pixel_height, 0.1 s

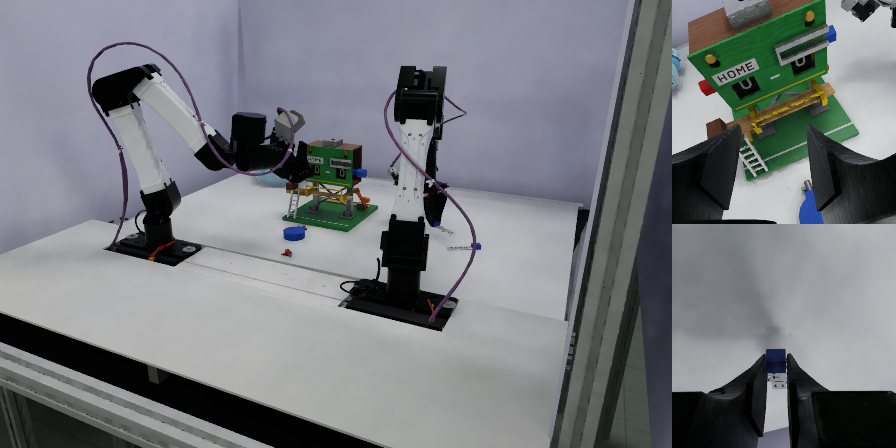R 245 475 1269, 5 100 3, 86 -6 50, 15. L -82 343 1304, 69 8 72, 69 23 -69, 55. Camera 513, 0 36 93, 100 0 0

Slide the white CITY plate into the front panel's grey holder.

R430195101535534490485 L303166171500500500501
